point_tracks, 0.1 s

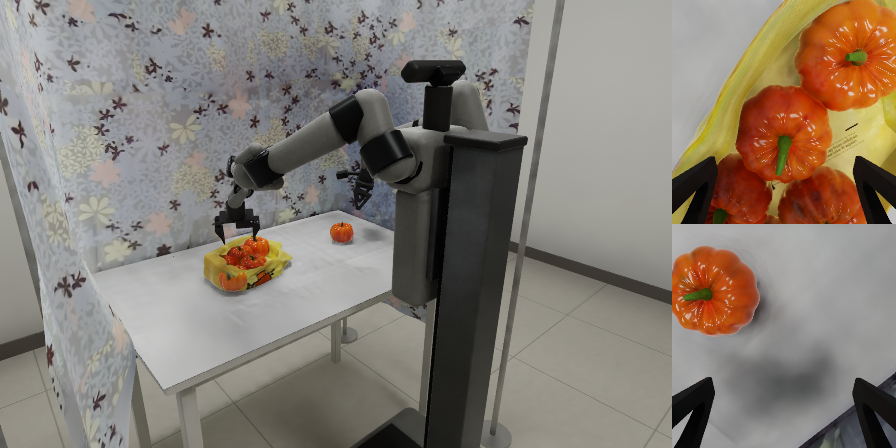R 86 -78 1648, -24 90 35, 9 -34 94, 89. L -305 48 1384, -3 83 56, 98 -9 19, 87. Camera 616, 0 -94 -34
0: (367.5, 172.9, 1.605)
1: (358.4, 207.6, 1.597)
2: (359.6, 199.0, 1.699)
10: (235.6, 206.8, 1.318)
11: (256.3, 237.6, 1.395)
12: (221.6, 240.9, 1.374)

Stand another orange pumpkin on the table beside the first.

0: (368.1, 172.6, 1.605)
1: (359.0, 207.4, 1.597)
2: (360.3, 198.6, 1.699)
10: (235.7, 206.0, 1.319)
11: (256.3, 237.1, 1.396)
12: (221.3, 240.0, 1.375)
